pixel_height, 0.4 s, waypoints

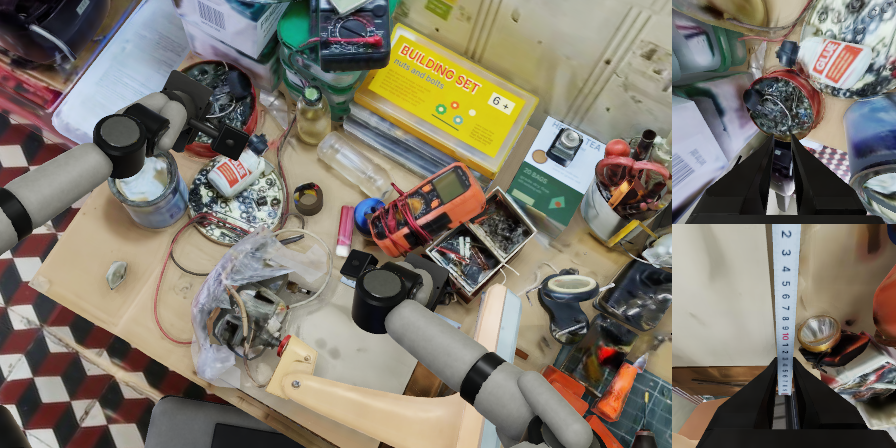R 133 1253 231, 18 98 -11, 47 1 88, 18. L -205 1186 522, 14 91 39, -47 41 -78, 20. Camera 1309, 1 96 28, 100 -1 0

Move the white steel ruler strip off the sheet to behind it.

R416308047498500495496 L195112123500500500502
